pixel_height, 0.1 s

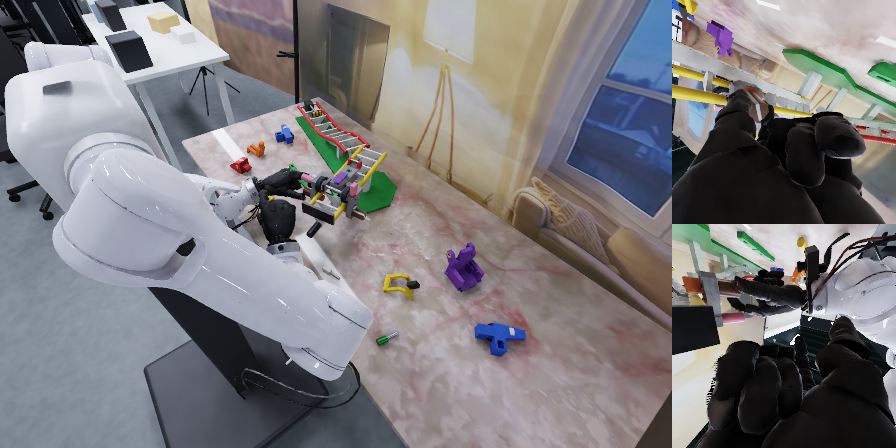R -193 619 615, -65 36 67, -32 66 -67, 38, tips -21 -126 181, -17 -177 185, -18 -134 104, -4 -136 98, 14 -135 95. L -86 658 715, 83 1 -56, 54 -24 80, 22, tips 12 138 193, 11 171 182, 1 131 108, 14 131 99, 30 132 94. Camera 773, 0 75 66, 100 0 0

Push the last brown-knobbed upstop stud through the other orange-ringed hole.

R266206154500500500503t500500500i500500500l500500500 L308192114501500498487t500500500i500500500
